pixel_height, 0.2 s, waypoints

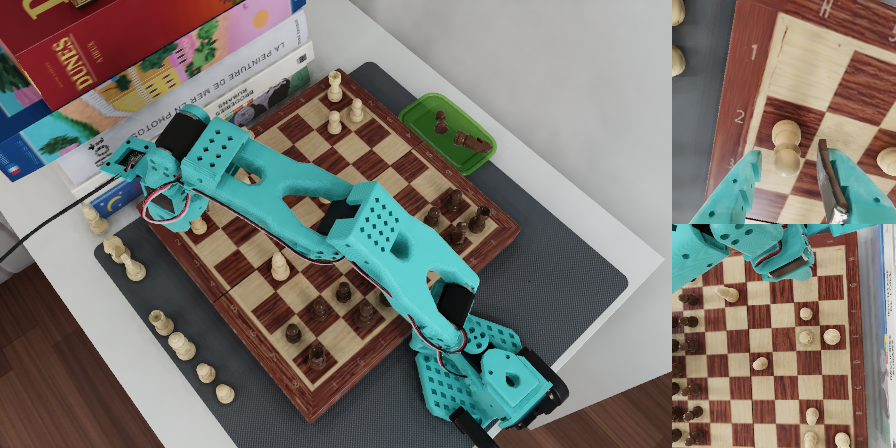R -133 503 270, -17 98 10, 51 0 86, 17. Camera 559, 0 89 45, 100 -1 0

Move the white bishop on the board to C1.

R201205055500499500499
